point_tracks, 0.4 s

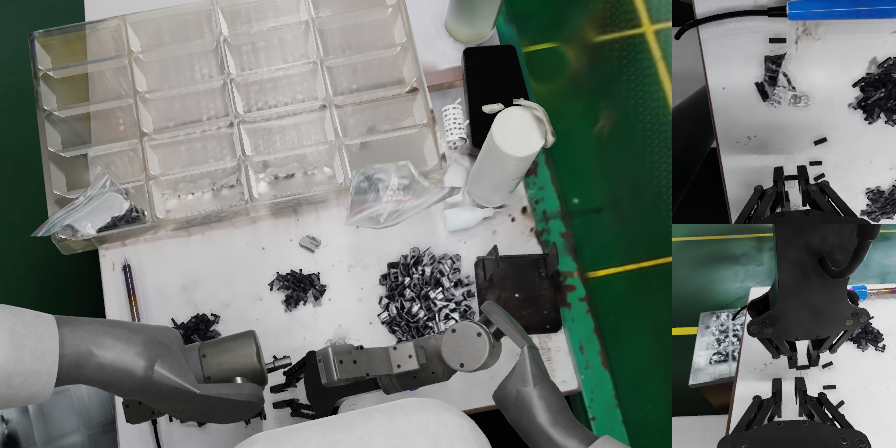R -71 219 1060, -91 28 30, -20 -94 27, 13. L -107 210 1061, 0 28 96, -25 -93 27, 13. Camera 1117, 0 -28 -96
0: (367.0, 375.2, 1.024)
1: (282.2, 409.7, 1.056)
2: (277.6, 384.1, 1.065)
10: (241.6, 380.6, 0.946)
11: (249.0, 377.0, 1.065)
12: (254.8, 402.5, 1.057)

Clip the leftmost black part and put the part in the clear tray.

0: (395.2, 393.8, 1.021)
1: (309.2, 427.7, 1.053)
2: (304.2, 400.9, 1.062)
10: (254.0, 307.3, 0.949)
11: (260.2, 312.5, 1.068)
12: (269.5, 324.9, 1.064)
